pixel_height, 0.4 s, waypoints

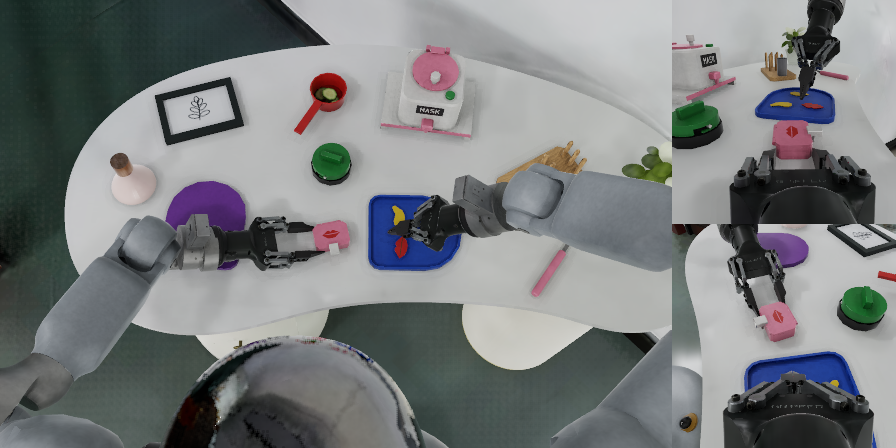R 98 1108 451, -66 74 15, 19 -3 98, 0. L -34 1136 446, 93 33 19, 20 0 -98, 44. Camera 1143, 0 92 39, 100 0 0

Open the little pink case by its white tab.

R373249030503507519500 L317240008500499499456
